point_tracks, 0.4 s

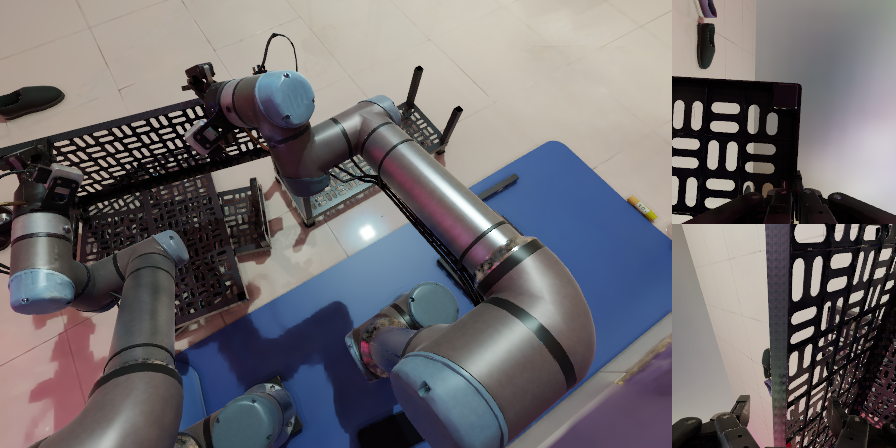R -280 -232 684, -71 -19 68, 20 87 45, 70. L -551 -149 647, -33 -85 40, -6 -40 -91, 3. Camera 1003, 0 -40 -92
0: (225.3, 105.0, 0.603)
1: (186.8, 83.9, 0.664)
2: (203.9, 130.0, 0.705)
10: (43.3, 197.7, 0.599)
11: (38.7, 141.5, 0.636)
12: (49.1, 149.0, 0.657)

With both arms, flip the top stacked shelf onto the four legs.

0: (211.4, 93.3, 0.599)
1: (179.7, 88.9, 0.679)
2: (194.8, 134.1, 0.697)
10: (43.3, 197.6, 0.599)
11: (39.3, 142.0, 0.638)
12: (48.3, 148.5, 0.656)
